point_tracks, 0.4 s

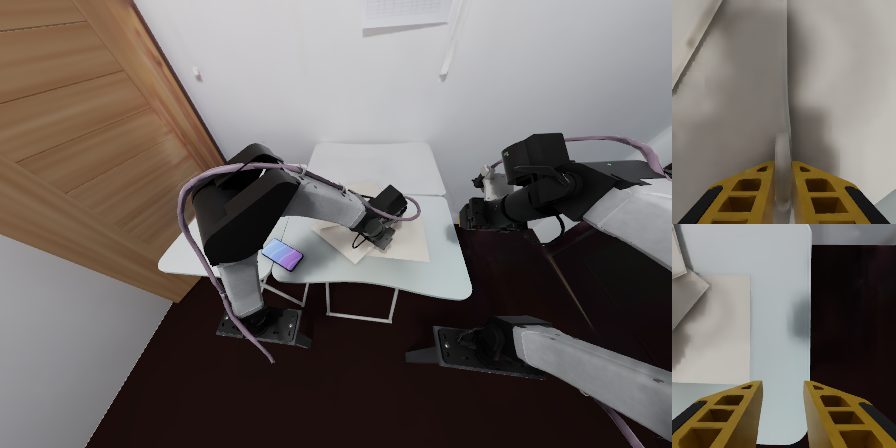R 343 -8 469, 11 17 98, 99 5 -12, 26. L 145 40 616, 37 25 89, 71 54 -45, 8. Camera 554, -6 -59 -80
0: (512.1, 209.2, 0.352)
1: (463.4, 220.6, 0.472)
2: (483.4, 221.4, 0.467)
10: (372.9, 228.0, 0.508)
11: (383.7, 238.8, 0.609)
12: (376.6, 233.9, 0.622)

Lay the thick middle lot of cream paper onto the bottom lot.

0: (512.1, 209.2, 0.352)
1: (463.5, 220.6, 0.472)
2: (483.3, 221.4, 0.467)
10: (373.2, 226.1, 0.500)
11: (383.9, 235.8, 0.603)
12: (378.8, 232.4, 0.612)
